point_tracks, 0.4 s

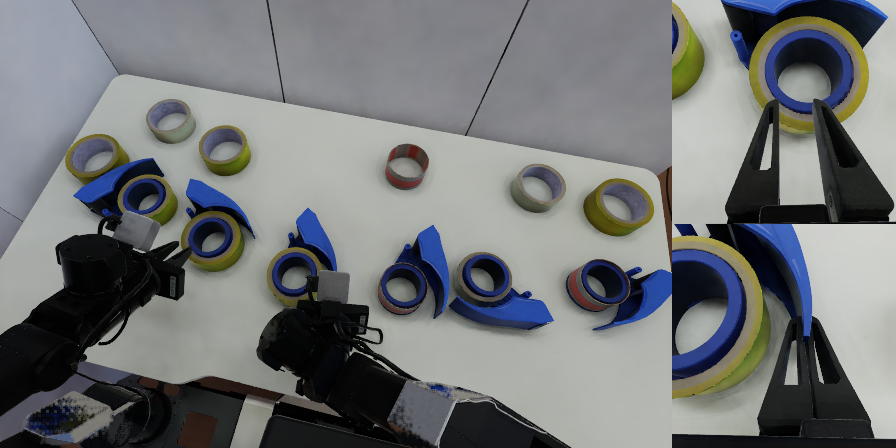R -1 104 670, 6 -54 84, 100 9 -2, 4. L -251 42 641, 27 -41 87, 94 31 -14, 23. Camera 690, 0 -42 -91
0: (329.6, 342.7, 0.570)
1: (328.1, 285.3, 0.671)
2: (342.4, 286.6, 0.670)
10: (124.5, 291.8, 0.536)
11: (191.1, 254.3, 0.638)
12: (167.4, 245.7, 0.644)

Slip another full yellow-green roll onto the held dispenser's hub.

0: (329.6, 343.4, 0.570)
1: (323.7, 285.7, 0.671)
2: (346.9, 287.8, 0.671)
10: (125.1, 293.1, 0.538)
11: (191.3, 255.5, 0.640)
12: (167.4, 247.0, 0.646)
